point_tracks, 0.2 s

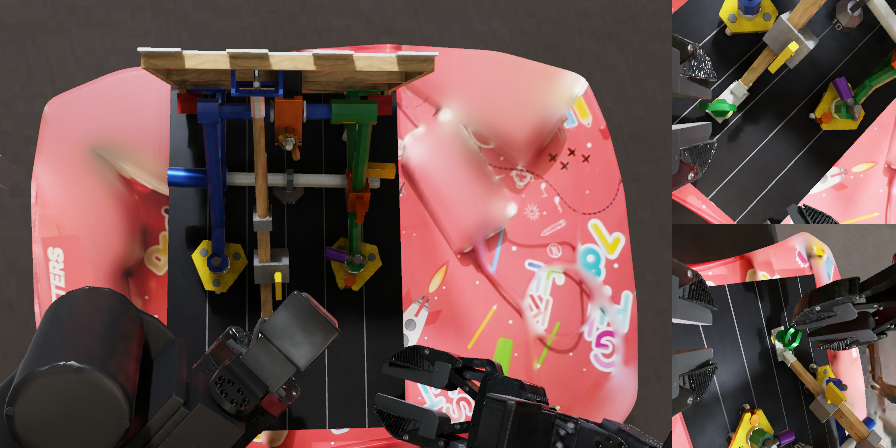R 59 174 774, -77 -10 63, 25 -96 15, 22. L -78 145 759, 12 -5 99, 72 69 -5, 22. Camera 858, 8 -14 -99
0: (492.9, 416.0, 0.699)
1: (386.4, 405.7, 0.771)
2: (395.6, 366.8, 0.778)
10: (232.0, 394.6, 0.640)
11: (276.2, 376.0, 0.758)
12: (247.7, 348.2, 0.760)

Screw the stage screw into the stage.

0: (492.9, 415.9, 0.699)
1: (386.4, 405.7, 0.771)
2: (395.7, 366.7, 0.778)
10: (251.3, 372.2, 0.636)
11: (280.2, 370.6, 0.755)
12: (250.9, 342.0, 0.757)
